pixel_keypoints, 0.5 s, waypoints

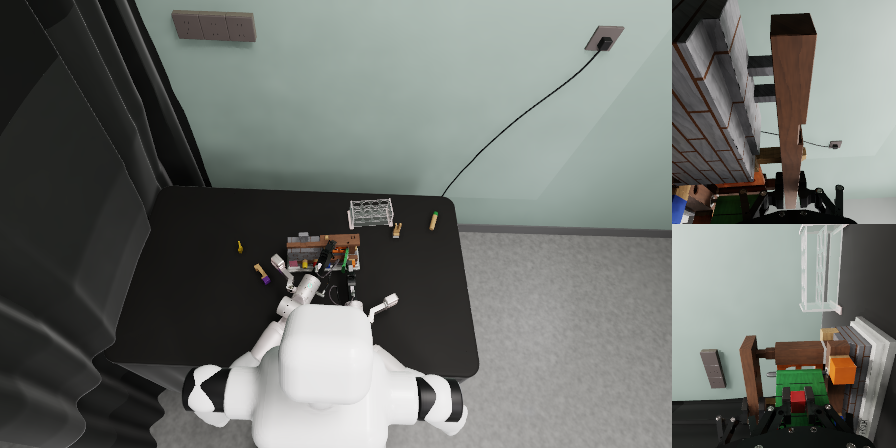R 45 141 1338, -7 -85 53, -3 53 85, 14. L -11 71 1314, 45 -76 48, 2 -52 -85, 14. Camera 1309, 3 -53 -85

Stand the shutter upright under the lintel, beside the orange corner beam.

R516612500514559503513564497 L480579508497532512497537505
